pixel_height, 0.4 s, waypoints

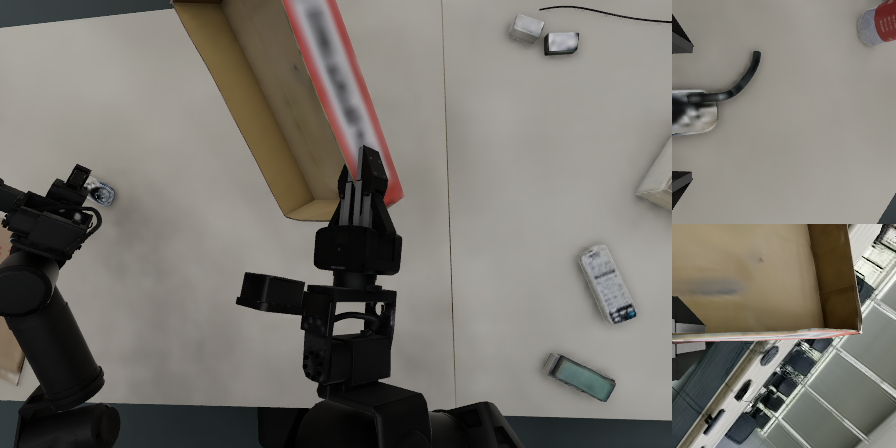R -23 413 53, 7 17 98, 78 -62 6, 7. L -621 668 41, -52 79 33, 54 0 84, 84. Camera 739, -13 99 -3, 99 13 0

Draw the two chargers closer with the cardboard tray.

R367163330500500500493 L073191072500500500501
